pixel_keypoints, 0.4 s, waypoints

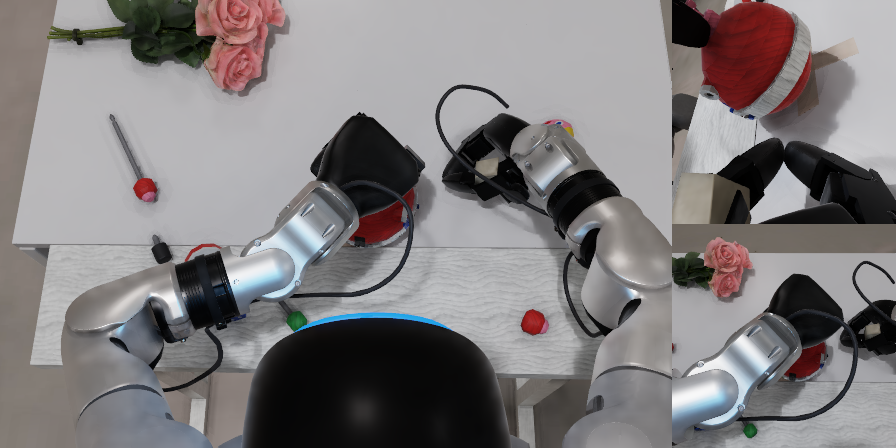R 131 -45 871, -75 50 44, 5 -62 79, 0, tips -6 75 122, -10 82 120, -48 36 55. L 34 -35 797, 0 19 98, 81 -57 11, 26, tips 18 67 124, 18 99 128, 51 47 52. Camera 845, -6 -35 -93

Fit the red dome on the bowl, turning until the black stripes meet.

R705355500615449500613434500t500500500 L538402495540436494525453498t500500500i500501500
